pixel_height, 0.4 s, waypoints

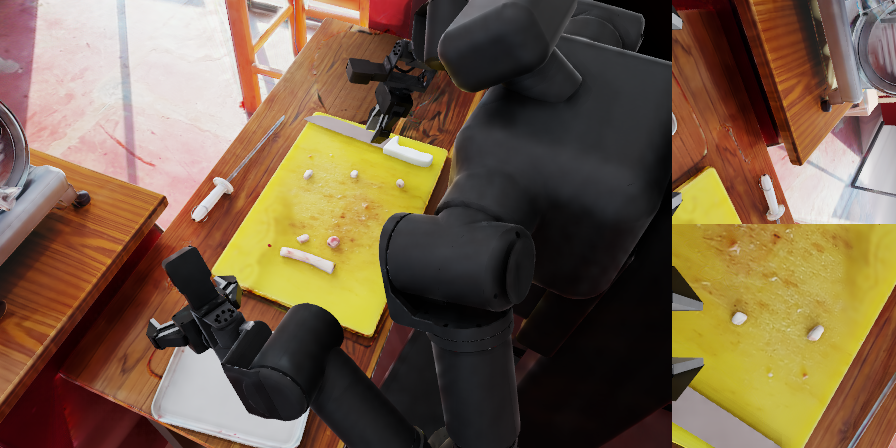R 94 864 892, -35 93 -8, -20 1 98, 36. L -233 759 403, -56 57 60, 75 3 67, 107. Camera 993, 1 81 59, 100 -1 0

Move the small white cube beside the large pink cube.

R365160077503517491500
